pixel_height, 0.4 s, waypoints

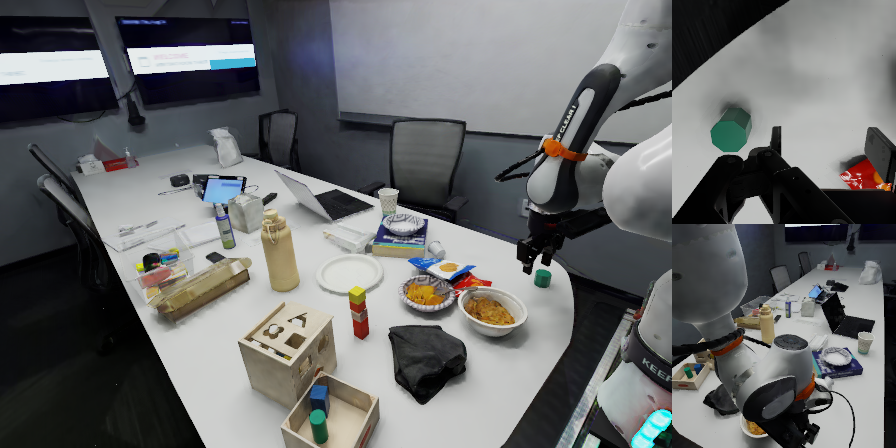R 471 506 708, 2 100 2, -91 2 -40, 64. Camera 615, -4 43 90, 100 10 0

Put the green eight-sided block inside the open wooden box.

R545262077497496502499
